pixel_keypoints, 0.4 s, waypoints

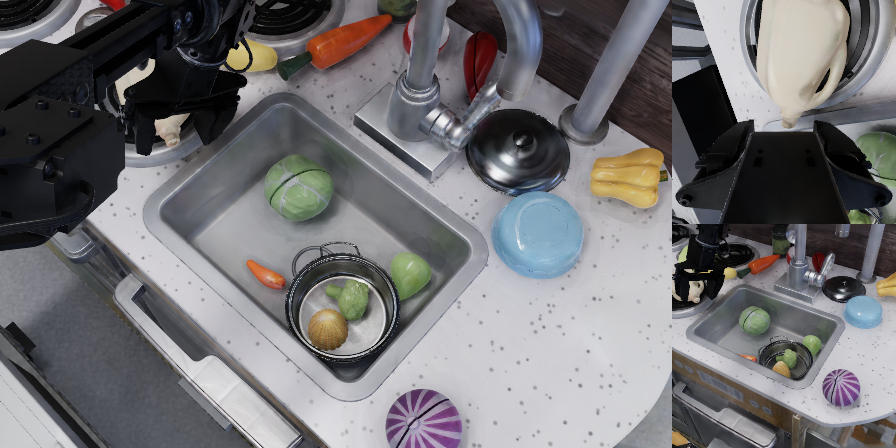R -134 -78 592, -38 53 76, 80 -23 56, 48. Camera 550, 0 -45 -89

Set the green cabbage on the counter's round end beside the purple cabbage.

R375196443304348479394345462
